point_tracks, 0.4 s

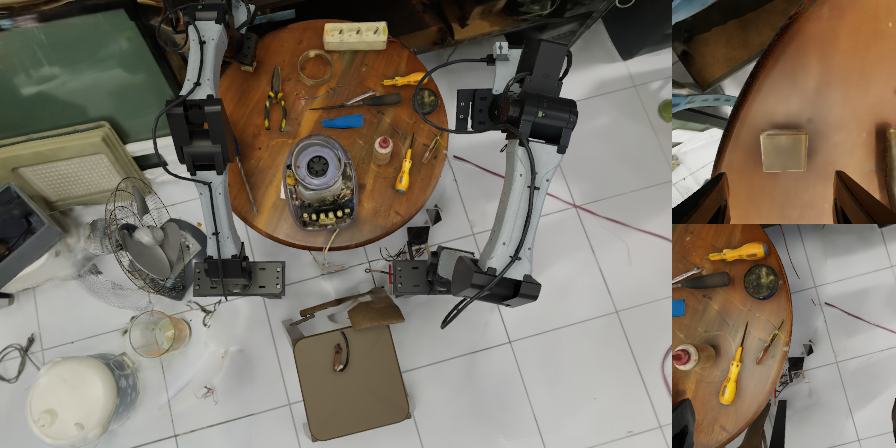R 273 -210 856, -2 -29 96, 100 -2 1, 98. L -224 -406 1140, 9 -9 99, 96 26 -6, 53. Camera 1104, 0 -19 -98
0: (513.1, 111.7, 0.741)
1: (455.3, 107.9, 0.855)
2: (520.9, 106.5, 0.857)
10: (226.5, 39.1, 1.020)
11: (256.8, 57.7, 1.137)
12: (227.8, 50.5, 1.142)

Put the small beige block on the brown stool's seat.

0: (513.0, 111.7, 0.741)
1: (455.3, 108.0, 0.855)
2: (520.9, 106.5, 0.857)
10: (230.8, 47.5, 1.050)
11: (259.6, 64.2, 1.167)
12: (231.0, 58.0, 1.171)
